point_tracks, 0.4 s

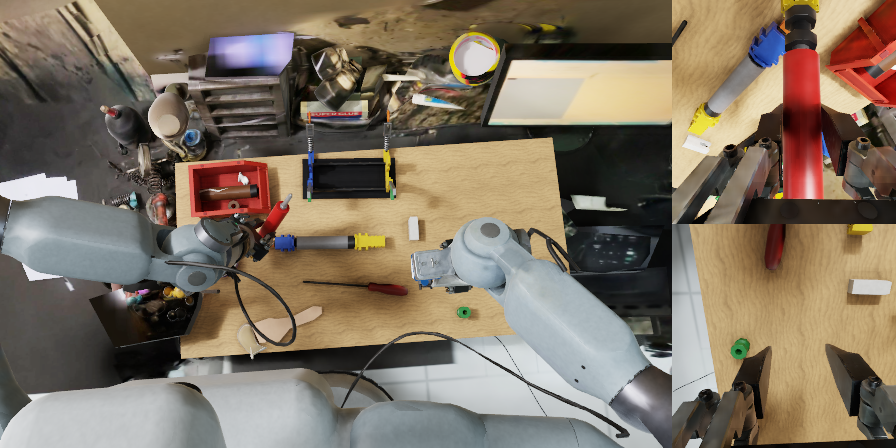R 206 87 1160, -1 15 99, -11 -98 15, 43. L -130 10 1191, 27 -13 95, -69 -71 10, 26. Camera 1460, 0 -16 -99
0: (458.9, 265.1, 1.041)
1: (448.3, 287.4, 1.155)
2: (443.6, 254.1, 1.164)
10: (242.4, 238.7, 1.076)
11: (260.1, 220.5, 1.193)
12: (276.4, 237.5, 1.188)

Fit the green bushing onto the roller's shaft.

0: (484.4, 309.5, 1.086)
1: (467.7, 327.0, 1.200)
2: (471.4, 294.5, 1.209)
10: (242.4, 238.8, 1.076)
11: (264.6, 225.3, 1.192)
12: (271.8, 232.8, 1.190)
